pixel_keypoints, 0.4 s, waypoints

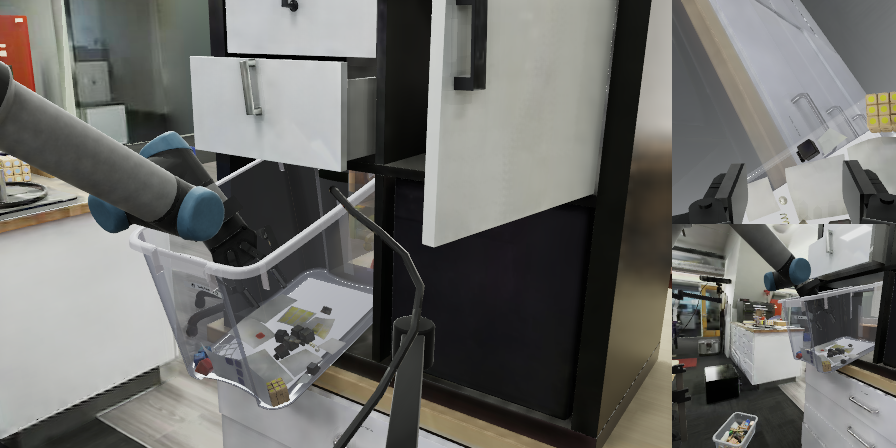R -117 110 1127, 58 81 7, -79 59 -16, 47. Camera 570, 0 -96 -28

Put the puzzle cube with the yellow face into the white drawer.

R417567535460655505420678509
